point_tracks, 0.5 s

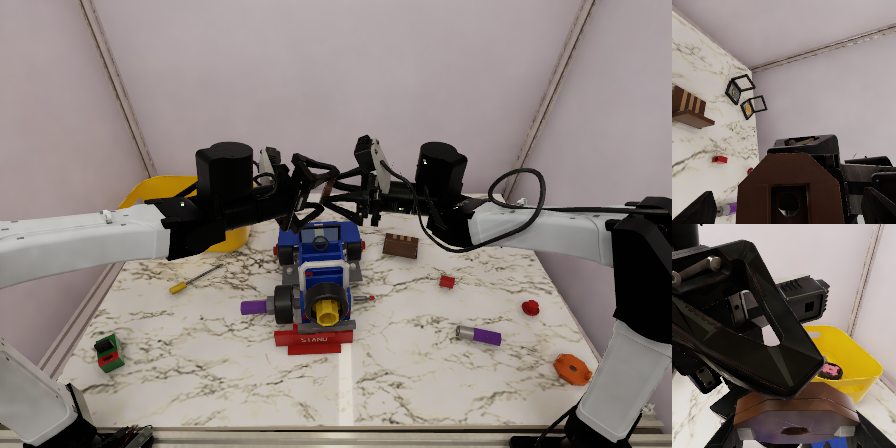R -5 -60 605, -99 -11 13, 17 -69 71, 58. L -23 -62 601, 79 -24 57, 31 -64 -70, 90. Camera 647, 1 -76 -65
0: (399.8, 197.6, 0.590)
1: (329.4, 204.8, 0.577)
2: (336.8, 178.5, 0.633)
10: (262.7, 203.7, 0.533)
11: (332.3, 166.6, 0.562)
12: (315.3, 210.1, 0.639)

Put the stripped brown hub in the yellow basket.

0: (399.8, 197.6, 0.590)
1: (331.5, 197.5, 0.592)
2: (335.0, 185.0, 0.618)
10: (263.3, 204.0, 0.532)
11: (331.8, 166.8, 0.564)
12: (315.4, 209.4, 0.638)
